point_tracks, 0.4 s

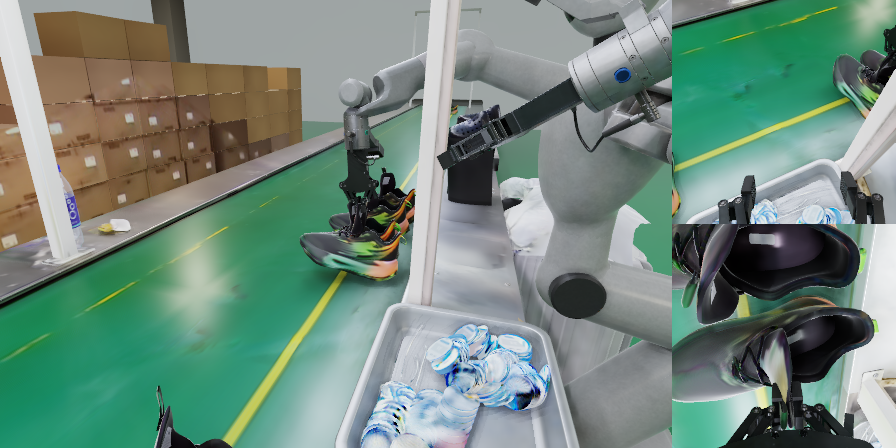R 57 -40 954, 5 98 17, 93 1 -36, 7. L 156 -87 490, -63 35 70, 65 -26 72, 70. Camera 463, 0 -94 -34
0: (357.9, 155.9, 0.933)
1: (354.7, 207.3, 0.959)
2: (365.6, 207.3, 0.949)
10: (565.8, 96.4, 0.406)
11: (479.2, 147.9, 0.522)
12: (447.9, 158.2, 0.457)

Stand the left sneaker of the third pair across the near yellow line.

0: (356.3, 157.5, 0.933)
1: (341.6, 208.8, 0.969)
2: (375.3, 209.0, 0.939)
